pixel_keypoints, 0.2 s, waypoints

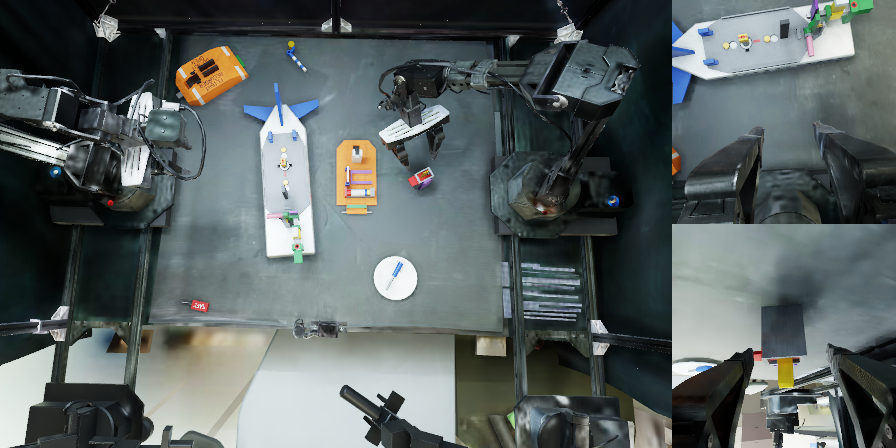R 194 -144 943, 25 64 72, 91 -42 6, 57. L -273 -118 738, 47 17 87, -4 98 -17, 39. Camera 963, 0 -18 -98

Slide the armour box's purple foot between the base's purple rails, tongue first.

R574342500565418501596393502 L289369499348428499351378500
